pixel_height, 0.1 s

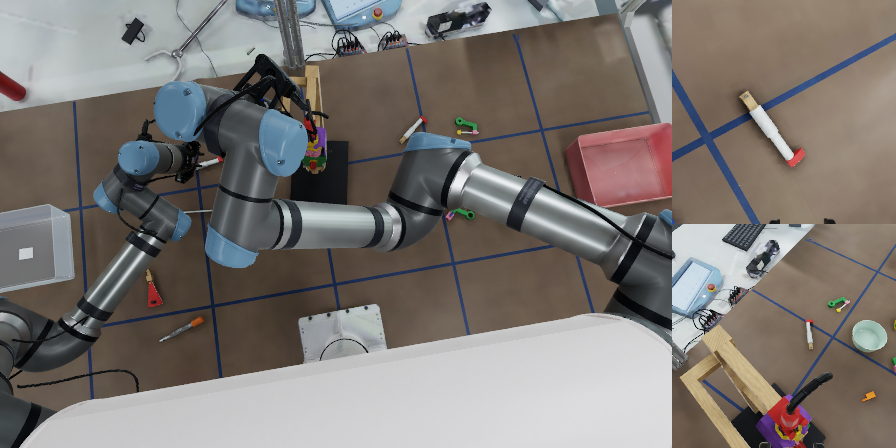R -96 762 346, 36 87 35, 68 1 -73, 31. L -417 1161 408, 11 94 32, 29 -34 90, 31. Camera 1347, -1 98 18, 100 1 0

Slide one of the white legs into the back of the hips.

R290121585500500500501 L188154142475457482499
